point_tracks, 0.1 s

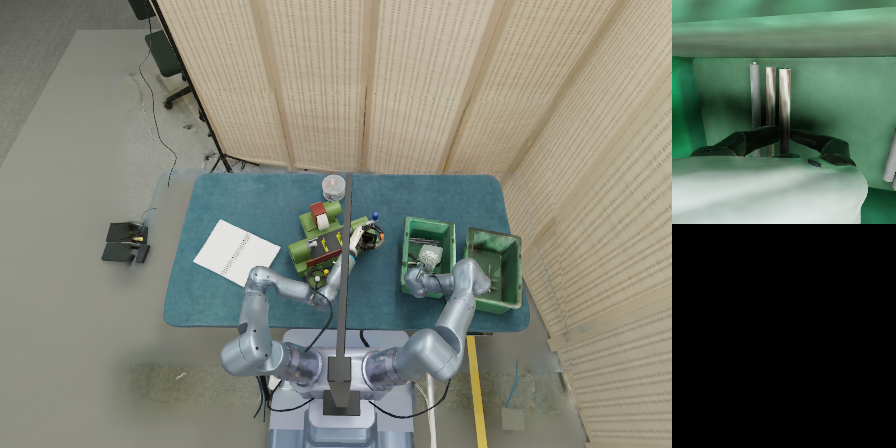R 350 164 1476, -1 67 75, 15 -74 66, 9, tips 1 107 99, -20 120 130, -26 79 87, -42 75 79, -59 69 78. L 163 45 1309, 99 -12 4, -12 -87 48, 22, tips 2 93 115, 21 117 144, 30 69 105, 44 68 91, 58 62 77. Camera 1407, -2 -48 -88
0: (430.8, 246.8, 1.386)
1: (424.6, 268.6, 1.466)
2: (424.6, 262.7, 1.485)
3: (0.001, 0.107, 0.099)
4: (-0.020, 0.120, 0.130)
5: (-0.026, 0.079, 0.087)
6: (-0.042, 0.075, 0.079)
7: (-0.059, 0.069, 0.078)
10: (348.5, 241.0, 1.304)
11: (381.4, 231.6, 1.319)
12: (383.6, 242.3, 1.299)
13: (0.002, 0.093, 0.115)
14: (0.021, 0.117, 0.144)
15: (0.030, 0.069, 0.105)
16: (0.044, 0.068, 0.091)
17: (0.058, 0.062, 0.077)

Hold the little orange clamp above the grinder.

0: (430.4, 247.5, 1.389)
1: (424.2, 268.5, 1.471)
2: (424.1, 264.4, 1.484)
10: (348.5, 241.1, 1.304)
11: (382.0, 234.4, 1.314)
12: (383.0, 239.5, 1.304)
